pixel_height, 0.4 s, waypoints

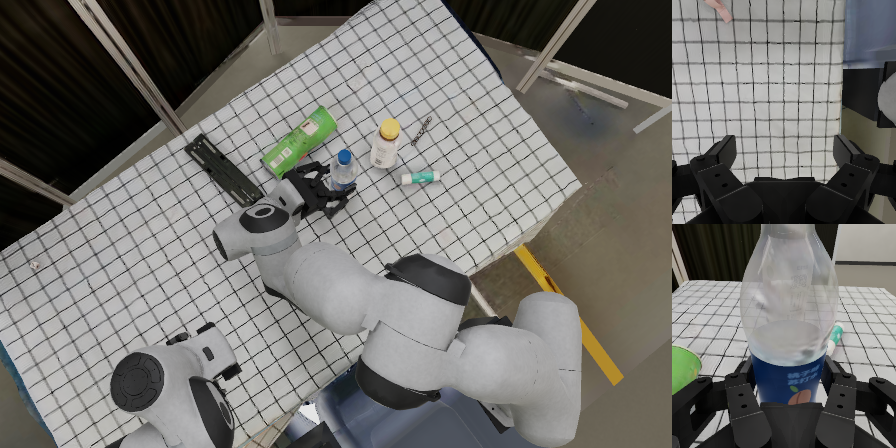R 9 1192 347, 75 39 54, 60 -3 -80, 53. L -235 1007 -68, 3 100 -3, 55 -4 -83, 85. Camera 1299, 0 98 20, 100 0 0

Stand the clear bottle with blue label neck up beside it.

R340173105507500499460
